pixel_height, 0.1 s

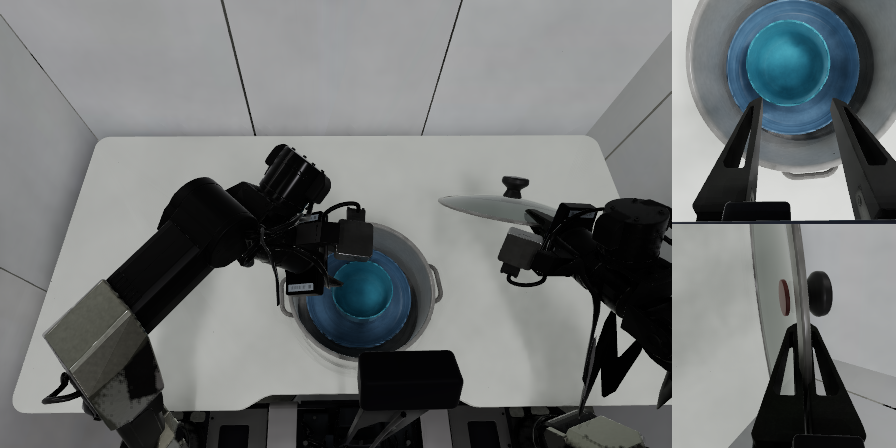R 303 535 298, -17 53 83, 12 -82 56, 6. L 6 546 219, 54 84 9, -5 13 -99, 45. Camera 764, 1 88 47, 100 -1 0

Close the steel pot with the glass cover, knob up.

R532213249521490498494 L336260234493484491505
